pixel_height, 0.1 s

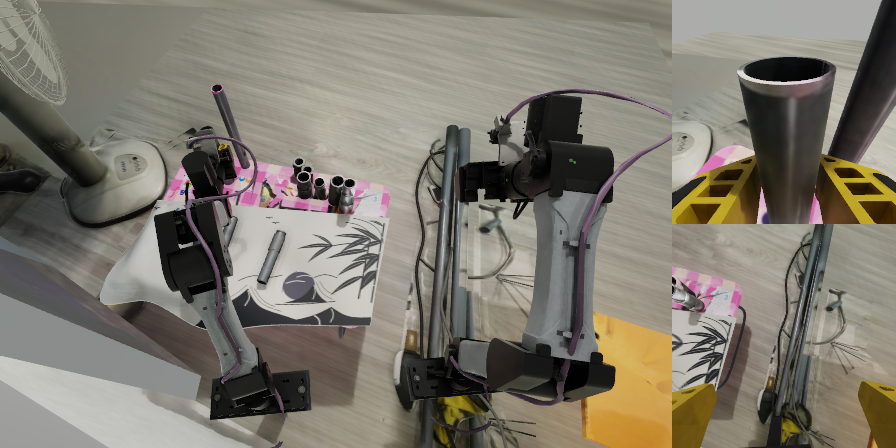R 270 584 394, -2 87 50, 100 -1 4, 94. L -329 780 646, -15 24 96, 99 -4 16, 34. Camera 904, -2 88 48, 100 2 0

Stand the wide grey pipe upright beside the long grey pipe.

R493185321 L210144146510500505466
